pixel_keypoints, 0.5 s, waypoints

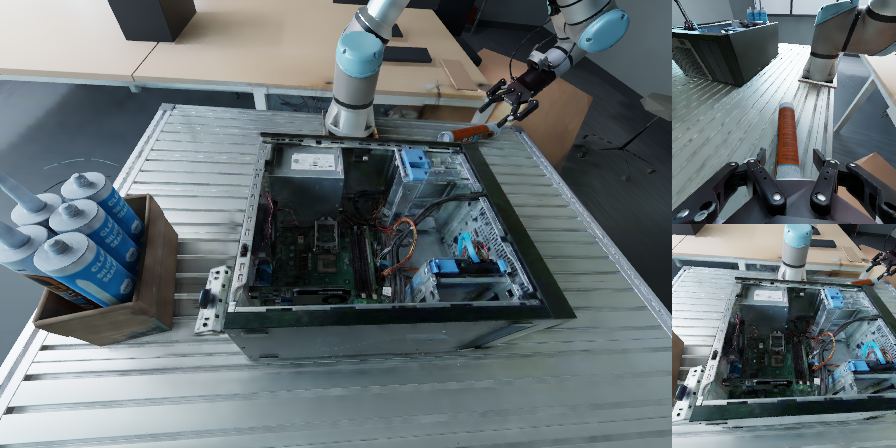R 472 -326 822, -69 62 38, -39 -76 52, 76. Camera 486, 10 -60 -80

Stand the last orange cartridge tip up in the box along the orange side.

R679320546655379543634350545
